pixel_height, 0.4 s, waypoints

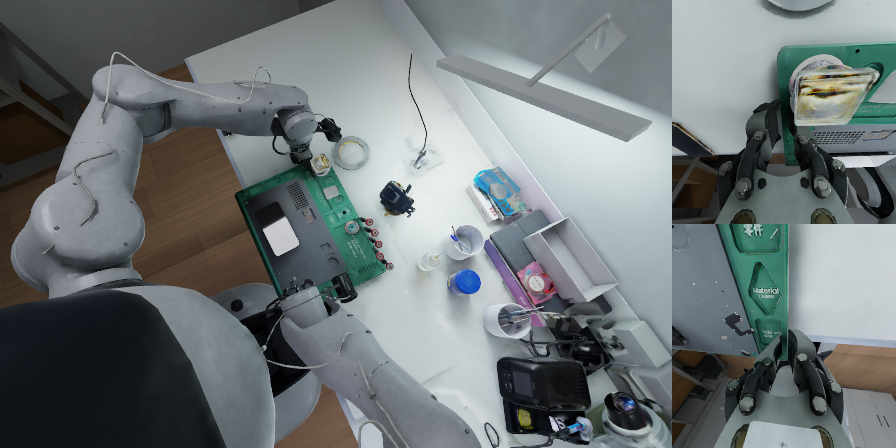R -70 873 21, -6 99 10, 43 12 -89, 7. L -98 874 444, -1 100 0, 43 1 -90, 9. Camera 911, 0 96 28, 100 0 0

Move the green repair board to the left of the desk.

R295272042503499500493 L292136044500498499491
